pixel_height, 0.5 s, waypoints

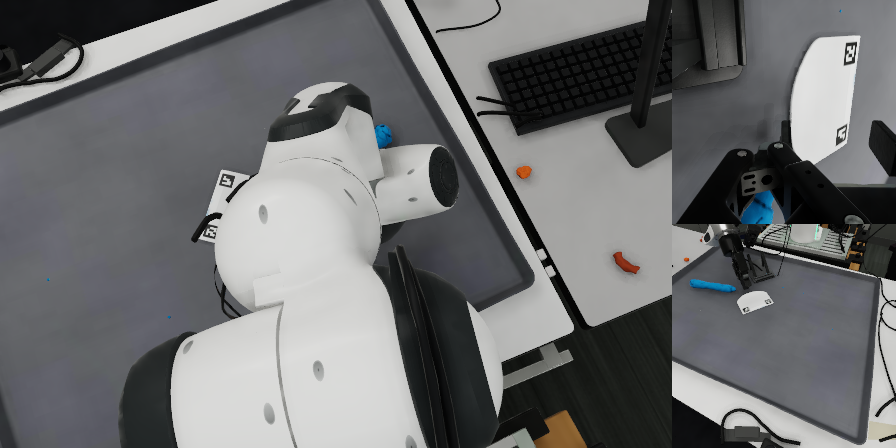R -107 967 369, -67 72 17, -70 -69 18, 61. Camera 1006, 0 94 33, 100 0 0

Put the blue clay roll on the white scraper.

R270201067499500498501
